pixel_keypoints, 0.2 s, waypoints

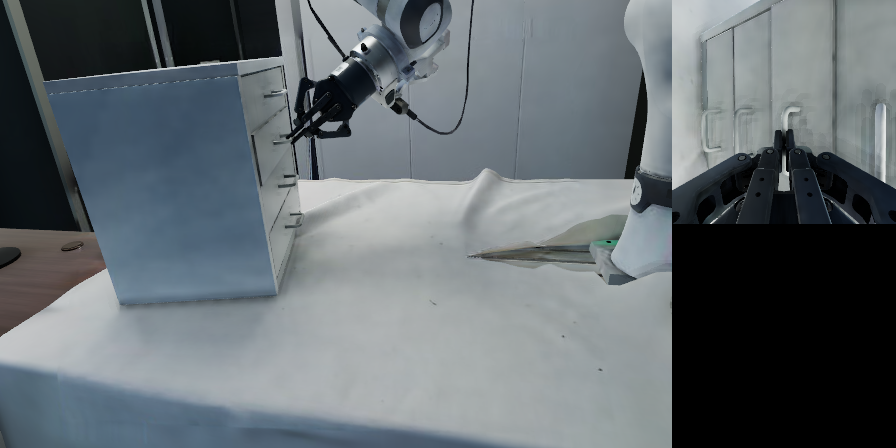R -73 -153 754, -74 67 -2, -65 -72 -26, 7. Camera 350, -9 -92 -38

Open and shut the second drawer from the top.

R506304502460378501451364503
